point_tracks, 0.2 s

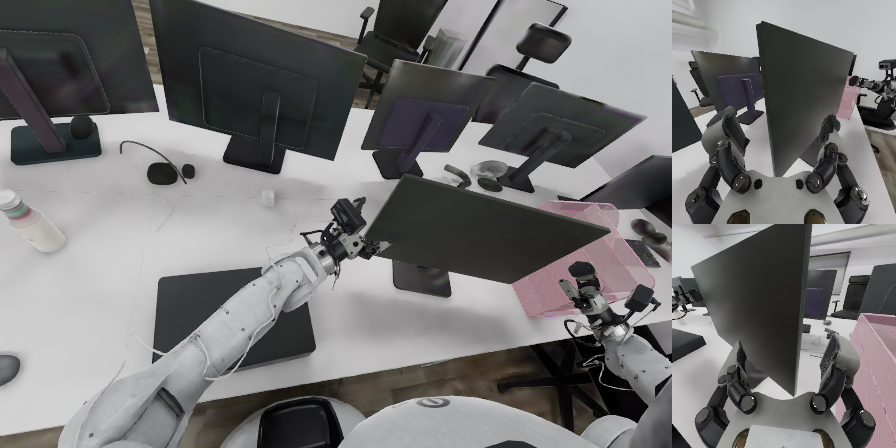R 626 124 766, -48 -86 15, 79 -35 50, 107. L 100 -9 652, 81 -52 28, 59 75 -31, 103. Camera 807, 26 -54 -80
0: (597.8, 311.2, 0.747)
1: (560.5, 281.0, 0.734)
2: (578.6, 260.6, 0.797)
10: (337.5, 248.5, 0.619)
11: (397.6, 240.4, 0.633)
12: (363.3, 200.5, 0.672)

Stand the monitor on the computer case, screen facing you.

0: (595.1, 307.2, 0.749)
1: (557.9, 276.8, 0.736)
2: (576.1, 257.0, 0.800)
10: (341.7, 244.7, 0.623)
11: (401.1, 236.6, 0.637)
12: (367.1, 197.5, 0.676)
